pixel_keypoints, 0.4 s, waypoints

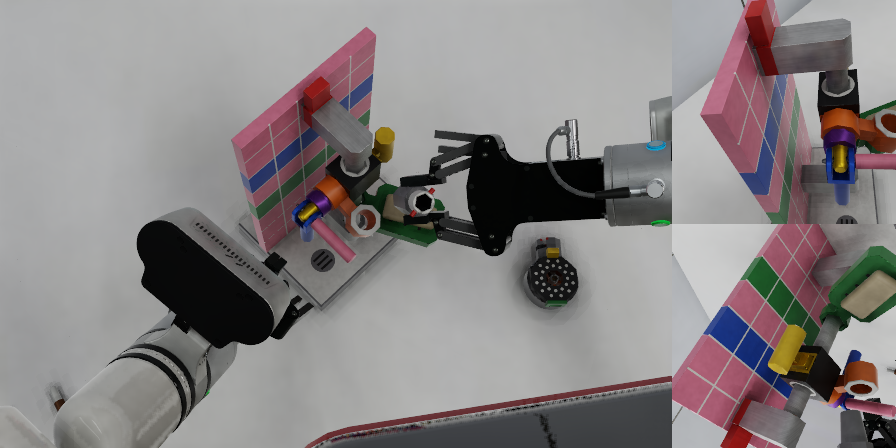R 66 -19 620, -92 5 40, 10 99 10, 22. L -55 37 691, 30 -32 90, 79 61 -4, 0. Camera 831, 0 -36 -93

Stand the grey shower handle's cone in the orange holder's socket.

R727457511566454499567493491 L376655500
